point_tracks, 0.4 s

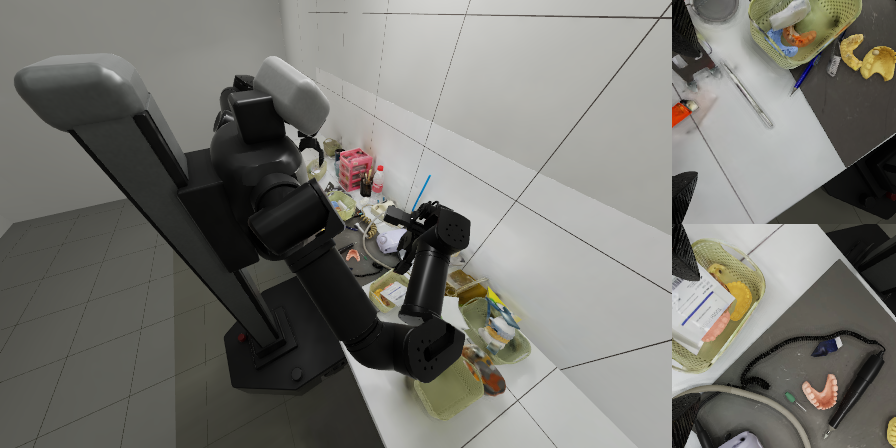R 212 136 752, -25 61 75, 31 -68 66, 92. L -138 -305 1168, 3 90 44, -99 -2 10, 92. Camera 810, 0 -70 -71
0: (412.8, 243.7, 0.662)
1: (393.0, 275.0, 0.715)
2: (397.0, 249.9, 0.789)
10: (309.5, 146.4, 1.115)
11: (301.4, 169.3, 1.174)
12: (321.2, 169.2, 1.162)

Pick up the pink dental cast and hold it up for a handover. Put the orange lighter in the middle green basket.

0: (389.2, 230.4, 0.738)
1: (388.8, 263.3, 0.783)
2: (373.0, 242.1, 0.855)
10: (312.3, 152.7, 1.134)
11: (305.3, 169.5, 1.237)
12: (317.8, 177.1, 1.181)
